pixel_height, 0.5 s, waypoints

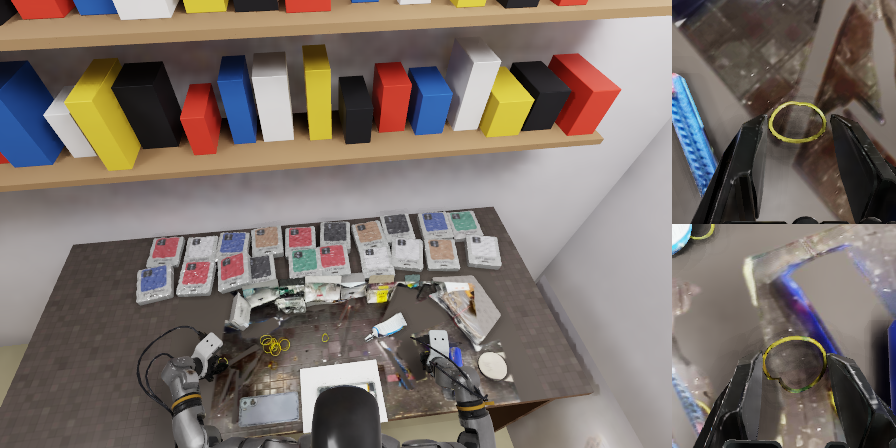R 270 1045 366, 2 84 54, 100 1 -5, 37. L -338 1044 349, 36 84 41, 80 -5 -60, 34. Camera 1079, 0 77 64, 100 0 0

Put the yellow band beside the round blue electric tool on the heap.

R431352045505502499498 L219359046505500502498
